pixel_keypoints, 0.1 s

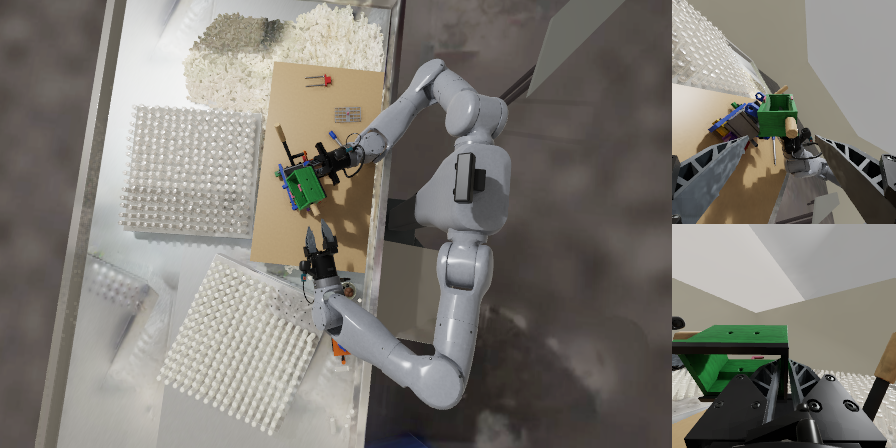R -99 -157 938, -85 37 -37, -42 -91 6, 7. L -54 6 905, -20 -96 21, 52 -28 -80, 81. Camera 1167, 0 -7 -100

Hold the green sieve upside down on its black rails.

R501406498468427497466420497 L490563500490494496473511504
